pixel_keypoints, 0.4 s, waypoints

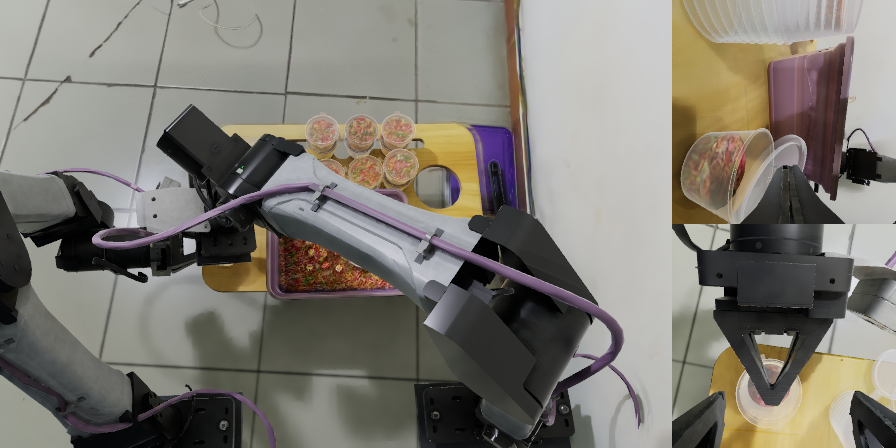R -175 7 641, -50 26 83, -16 -97 20, 66. L -178 30 694, 94 -3 34, 32 -30 -90, 0. Camera 727, 2 -30 -95

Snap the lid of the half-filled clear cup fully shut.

R400470500375556499369461501 L296537521384533519382538518
